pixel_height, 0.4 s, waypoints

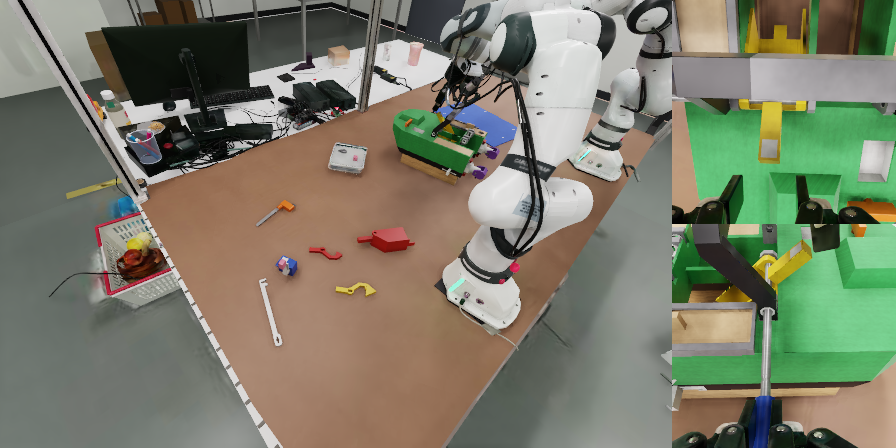R 589 580 1267, -39 74 -54, -81 0 58, 14. L 459 529 1172, -15 98 12, -56 2 -83, 40. Camera 752, 5 74 67, 100 -7 0

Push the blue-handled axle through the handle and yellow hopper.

R457109172500499500486 L431104243498487490499
